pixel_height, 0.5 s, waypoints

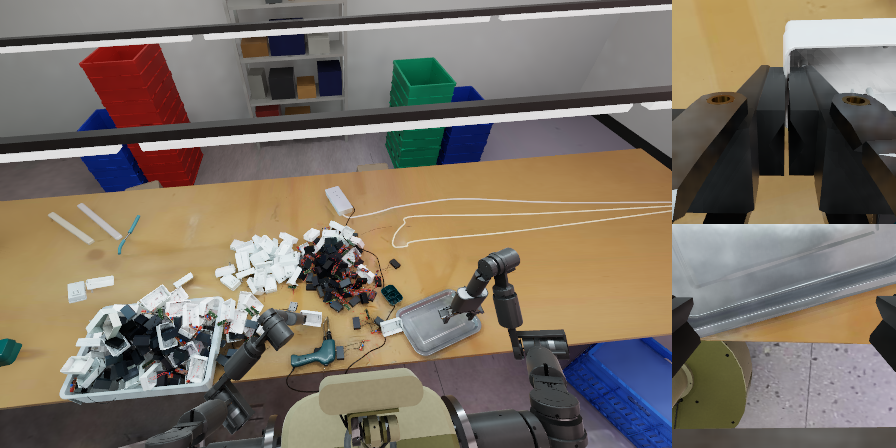R 409 1096 544, -1 100 3, 99 0 13, 78. L -177 1155 590, 15 89 44, 97 -6 -22, 1. Camera 1245, -2 73 69, 100 3 0

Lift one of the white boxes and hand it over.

R457319150 L300317099499501499499
